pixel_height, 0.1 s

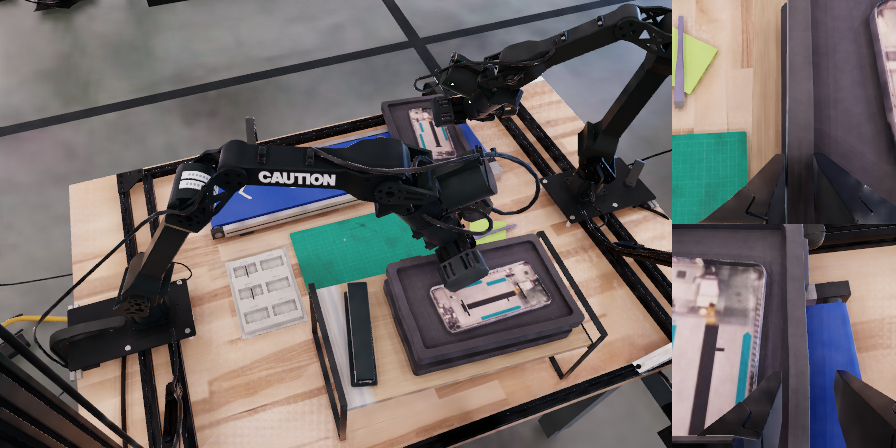R 284 793 899, -10 82 57, 98 -1 20, 22. L 194 672 456, 55 82 13, 24 0 -97, 11. Camera 894, 0 80 60, 100 0 0

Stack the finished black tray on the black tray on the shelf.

R463116100500500500501 L462248222499500499489
